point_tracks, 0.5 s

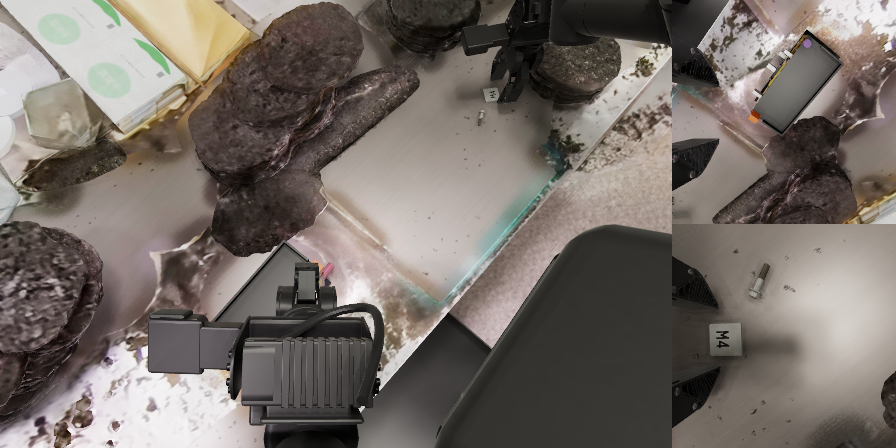R 349 -294 1065, 1 31 95, -13 -94 31, 53. L -35 90 581, -6 -4 100, 2 -100 -4, 50. Camera 946, 0 -31 -95
0: (518.9, 50.3, 0.951)
1: (503.6, 101.2, 1.054)
2: (495.6, 71.8, 1.077)
10: (305.7, 327.1, 0.461)
11: (306.2, 271.7, 0.579)
12: (305.1, 331.3, 0.582)

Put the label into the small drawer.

0: (517.9, 56.0, 0.964)
1: (502.5, 104.5, 1.068)
2: (495.3, 78.1, 1.088)
10: (305.8, 327.2, 0.461)
11: (306.2, 271.8, 0.579)
12: (305.2, 331.5, 0.582)
